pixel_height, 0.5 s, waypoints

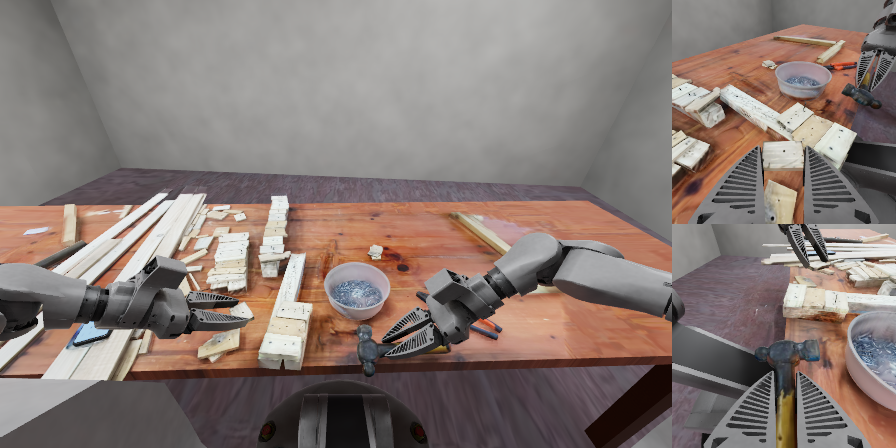R 121 529 357, -74 67 -7, -9 0 100, 26. L -219 486 411, 64 62 46, 58 -1 -81, 56. Base. Camera 580, 0 53 85, 100 -1 0

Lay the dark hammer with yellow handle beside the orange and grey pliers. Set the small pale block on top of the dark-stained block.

R405336064499511502474 L289289080500500500459 B500501500
